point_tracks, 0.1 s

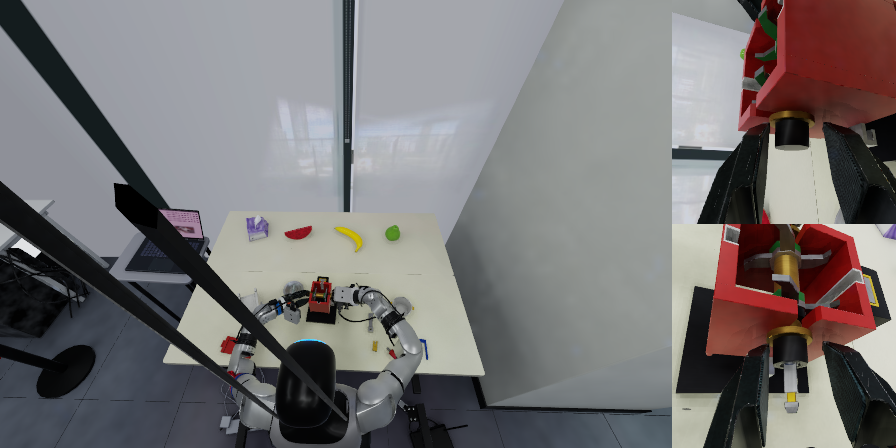R -6 270 954, -76 14 63, 9 -95 31, 32. L -110 273 958, 83 -22 51, -3 90 43, 31. Camera 1005, -3 -67 -74
0: (360.7, 297.0, 0.878)
1: (333.8, 302.8, 0.946)
2: (335.1, 288.6, 0.962)
10: (276.8, 308.3, 0.897)
11: (307.1, 301.2, 0.969)
12: (306.8, 290.7, 0.947)

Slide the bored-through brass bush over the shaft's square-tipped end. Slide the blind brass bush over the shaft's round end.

0: (360.8, 297.3, 0.879)
1: (333.9, 303.4, 0.945)
2: (335.1, 288.9, 0.962)
10: (276.2, 308.1, 0.897)
11: (306.4, 300.7, 0.970)
12: (306.1, 289.9, 0.947)
